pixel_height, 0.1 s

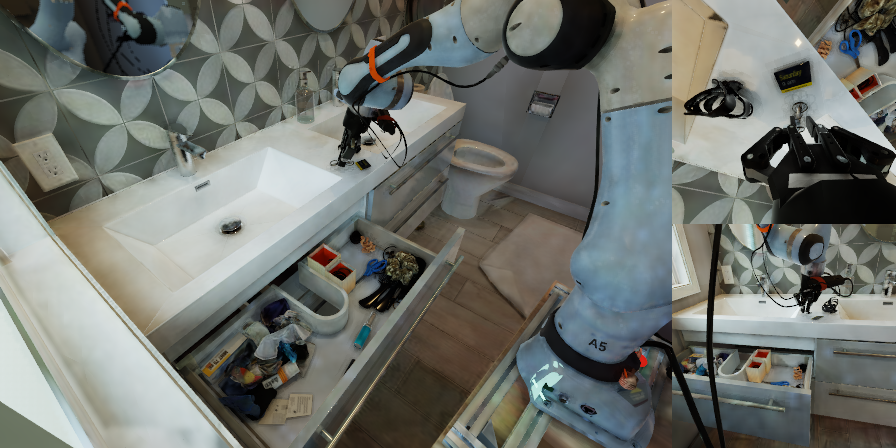R 20 495 896, -29 96 4, 4 5 -100, 22. Camera 524, 0 64 77, 100 0 0

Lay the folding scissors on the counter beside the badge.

R339161018498495502478
